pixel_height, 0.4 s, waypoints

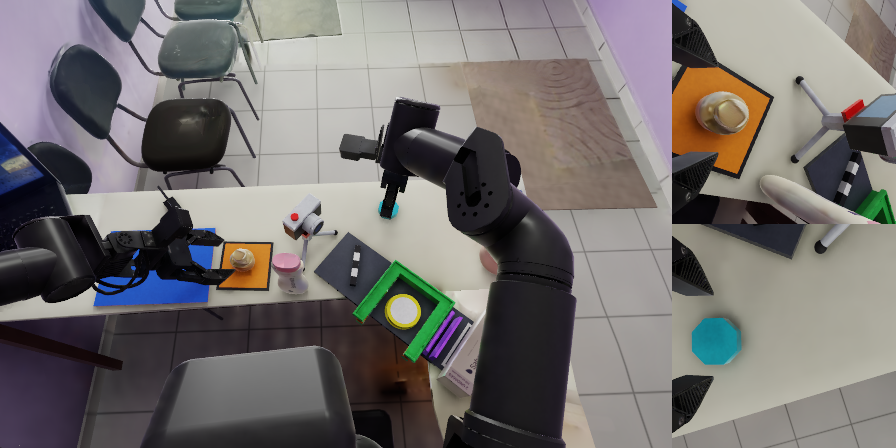R 132 866 493, 0 100 0, 28 0 96, 71. L -249 852 341, 59 76 27, 42 0 -91, 76. Camera 919, 0 89 45, 100 0 0

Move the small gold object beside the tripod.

R389202053500500500501 L243260028499501500501
